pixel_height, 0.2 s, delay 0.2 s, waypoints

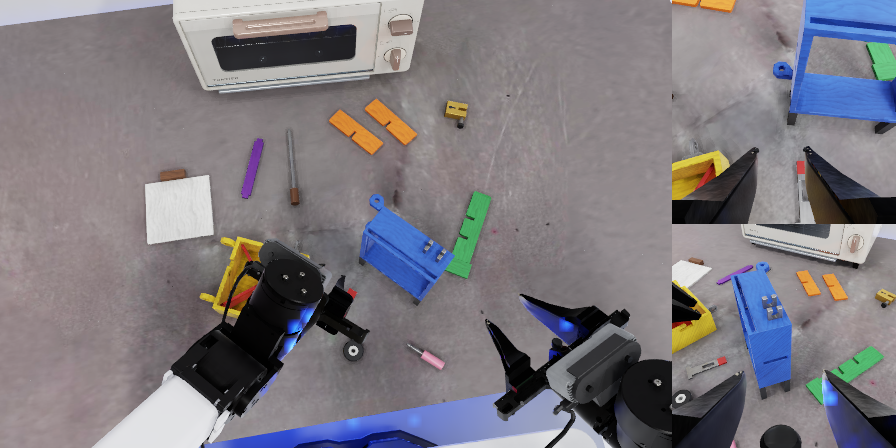R 196 574 100, -49 47 73, 83 0 55, 48. L -11 657 166, 40 71 58, 85 -4 -53, 29. Camera 764, 0 94 34, 100 0 0

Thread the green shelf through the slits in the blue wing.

R510315190499500500499 L357252096527510486499
